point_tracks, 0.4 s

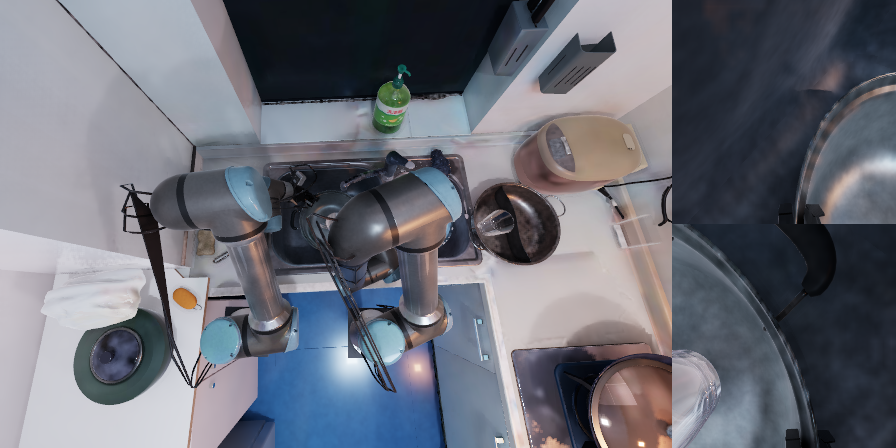R 60 87 1120, -26 20 94, 62 79 0, 10. L -90 -113 1174, 57 6 82, 60 64 -47, 8. Camera 983, 0 -27 -96
0: (360.4, 240.7, 1.007)
1: (348.2, 242.0, 1.120)
2: (352.6, 247.6, 1.120)
10: (296.5, 194.1, 1.076)
11: (317.3, 200.3, 1.167)
12: (313.7, 196.4, 1.181)

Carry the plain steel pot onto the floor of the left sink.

0: (360.2, 240.2, 1.000)
1: (346.4, 239.2, 1.113)
2: (354.0, 249.1, 1.114)
10: (296.5, 193.4, 1.069)
11: (319.0, 201.4, 1.155)
12: (312.4, 194.3, 1.180)
